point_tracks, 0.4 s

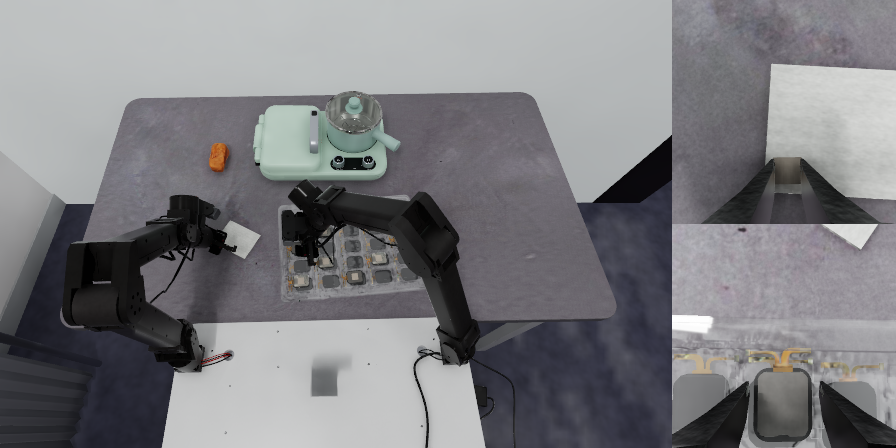R -103 59 986, -44 47 76, -12 -88 47, 43. L -317 44 997, 15 10 98, 92 35 -17, 16. Camera 916, 2 -48 -88
0: (315.5, 225.1, 0.894)
1: (298.4, 256.9, 0.971)
2: (296.8, 235.6, 1.001)
10: (195.5, 237.3, 0.879)
11: (224.4, 242.6, 0.994)
12: (212.9, 237.8, 1.000)

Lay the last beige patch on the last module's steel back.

0: (326.7, 221.6, 0.865)
1: (305.1, 252.4, 0.943)
2: (305.6, 230.4, 0.973)
10: (194.9, 229.9, 0.851)
11: (225.8, 238.1, 0.963)
12: (217.0, 232.4, 0.971)
